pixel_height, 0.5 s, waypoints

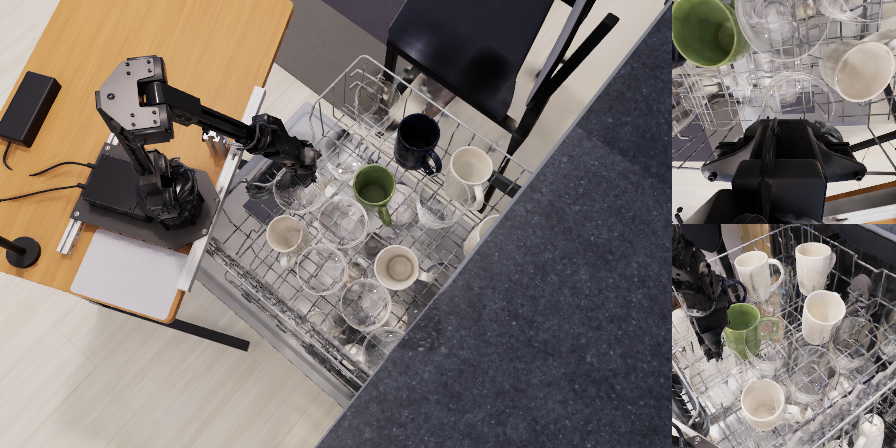R -66 951 396, 6 99 15, -73 15 -67, 28. Camera 1118, 0 95 30, 100 0 0

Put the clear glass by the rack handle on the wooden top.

R308169152499507497500
